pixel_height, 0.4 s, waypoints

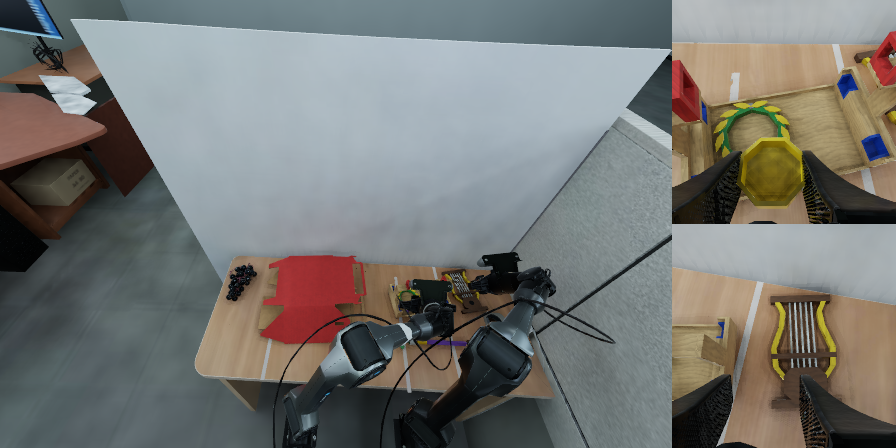R 485 751 467, -8 85 52, 99 1 13, 44. L 305 813 436, 12 75 65, 99 -7 -10, 40. Camera 924, 2 72 69, 100 -3 0

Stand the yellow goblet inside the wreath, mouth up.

R481283173500500500501 L421297090511480508487
